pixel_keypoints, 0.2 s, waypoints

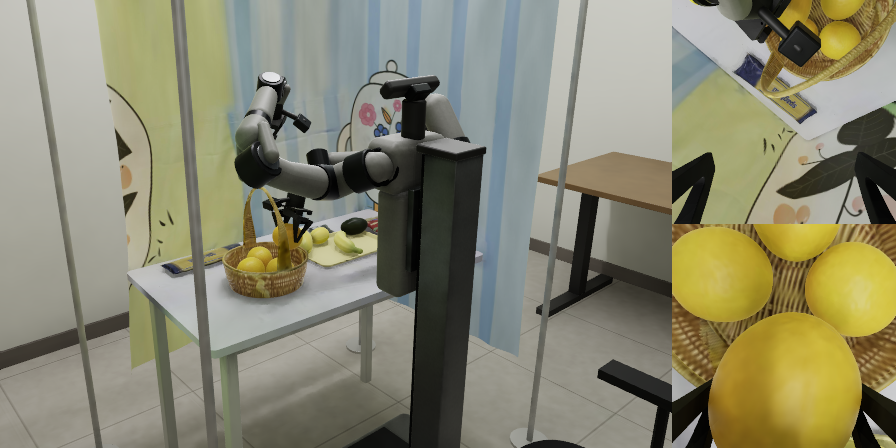R -144 35 1939, -21 97 11, -69 -23 69, 75. L -193 -221 1785, -21 80 56, -15 54 -83, 89. Camera 826, 0 -94 -34

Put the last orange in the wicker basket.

R458477502459540503441530500 L437323500
